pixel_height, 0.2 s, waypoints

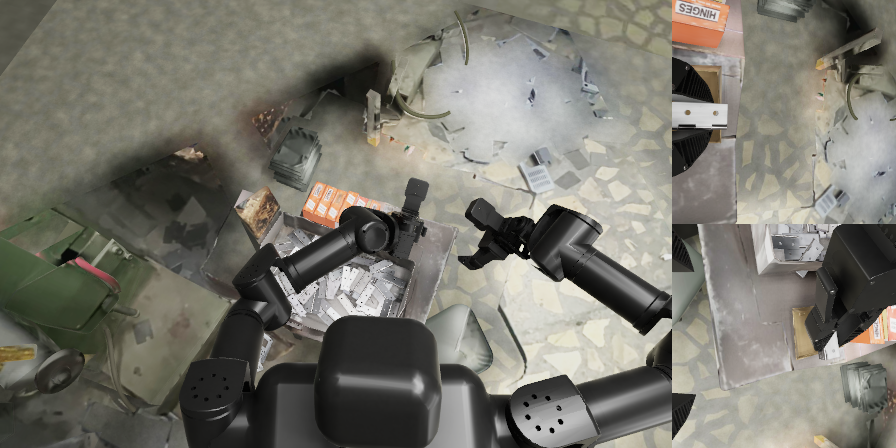R 320 1176 402, -36 91 22, 51 -1 86, 91. L 183 1230 489, 19 85 49, 94 -1 -34, 23. Camera 1310, -1 93 36, 100 1 0

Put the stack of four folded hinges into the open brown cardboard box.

R467244134500500500499 L409220077501504500494
